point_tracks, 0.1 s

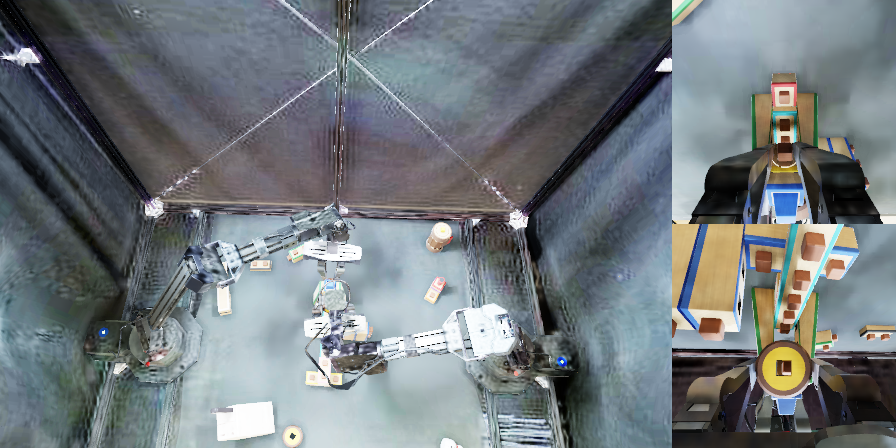R -10 220 1144, -8 -39 92, -100 6 -7, 51. L -15 148 1184, -5 72 69, 100 8 -2, 14. Camera 1246, 2 -44 -90
0: (335.9, 335.2, 1.035)
1: (345.4, 305.8, 1.147)
2: (318.9, 307.7, 1.142)
10: (332.2, 248.2, 1.101)
11: (336.5, 278.4, 1.183)
12: (324.3, 277.4, 1.184)

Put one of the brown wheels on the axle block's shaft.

0: (337.1, 332.6, 1.039)
1: (338.0, 304.0, 1.150)
2: (326.8, 305.0, 1.148)
10: (332.2, 248.2, 1.101)
11: (334.0, 278.2, 1.184)
12: (326.7, 277.6, 1.184)
